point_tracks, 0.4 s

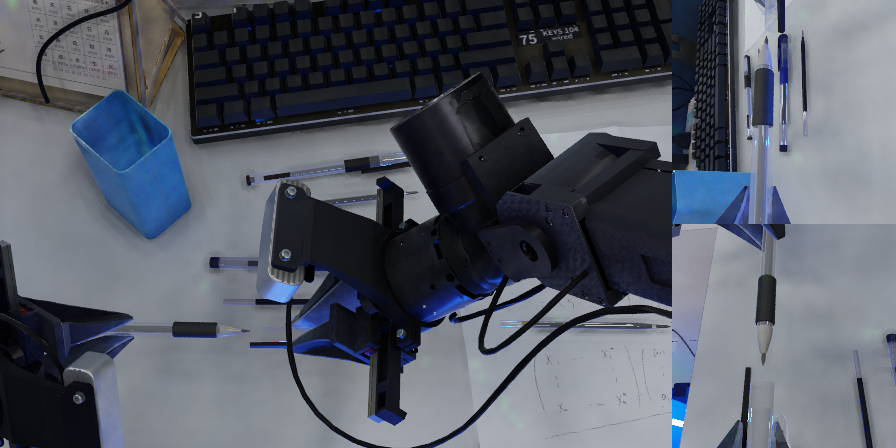R -20 75 684, -71 40 58, 5 -79 61, 14. L -152 73 689, 70 -27 66, 2 93 36, 10. Camera 715, -6 -52 -85
0: (442.9, 267.6, 0.614)
1: (304.6, 356.1, 0.673)
2: (308.2, 312.6, 0.694)
10: (-54.2, 398.3, 0.610)
11: (116.2, 350.9, 0.695)
12: (112.0, 311.9, 0.684)

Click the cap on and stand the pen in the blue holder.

0: (441.7, 264.7, 0.612)
1: (301.7, 344.1, 0.674)
2: (303.7, 318.7, 0.686)
10: (-54.2, 398.4, 0.610)
11: (115.5, 344.4, 0.693)
12: (112.6, 318.3, 0.686)
